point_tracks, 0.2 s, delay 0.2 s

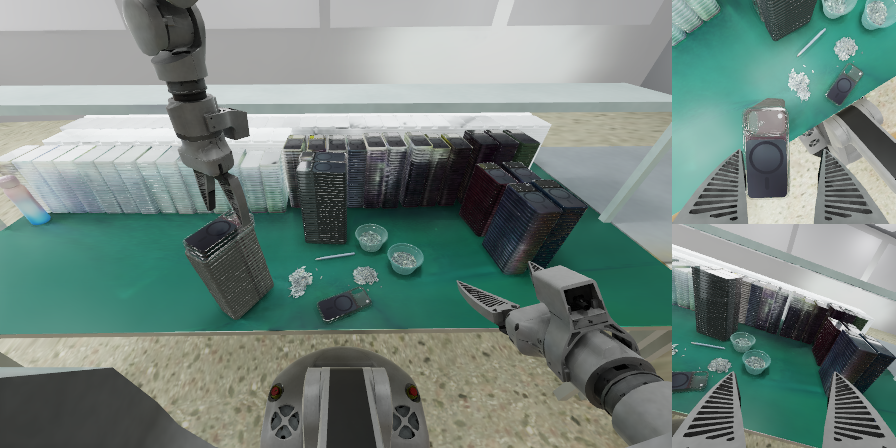R 298 100 506, 3 -27 96, 95 -29 -11, 119. L -239 -24 597, 0 78 62, 85 33 -42, 100. Base. Camera 688, 0 -78 -63
0: (540.7, 315.8, 0.390)
1: (458.7, 287.7, 0.514)
2: (534.4, 267.6, 0.498)
10: (211.8, 162.7, 0.522)
11: (246.5, 221.9, 0.572)
12: (209.6, 204.7, 0.622)
base: (0.000, 0.000, 0.000)

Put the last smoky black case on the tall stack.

0: (540.7, 315.8, 0.390)
1: (458.7, 287.7, 0.514)
2: (534.4, 267.5, 0.498)
10: (221.1, 161.7, 0.520)
11: (255.0, 221.6, 0.569)
12: (217.6, 204.0, 0.620)
